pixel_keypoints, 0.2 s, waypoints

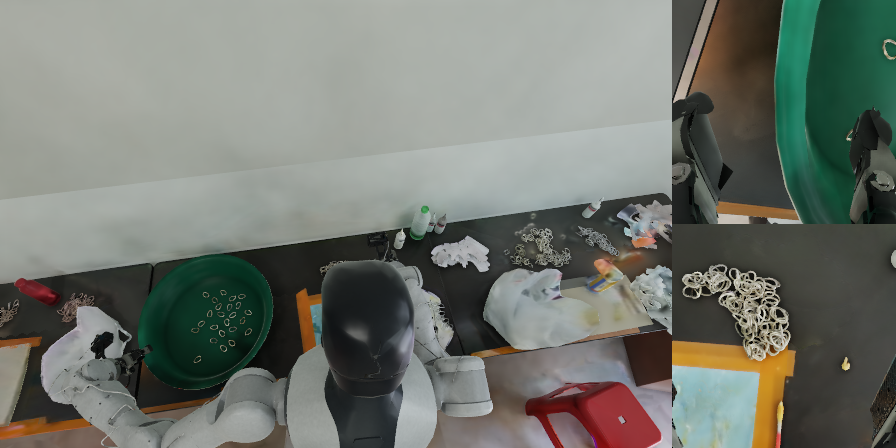R 142 129 1304, -24 -18 95, 96 -19 21, 120. L -681 461 1246, 8 8 99, 76 -64 -1, 77. Camera 1400, -2 -54 -84

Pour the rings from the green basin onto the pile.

R539563493509563491544550497 L289709526320684523304705523
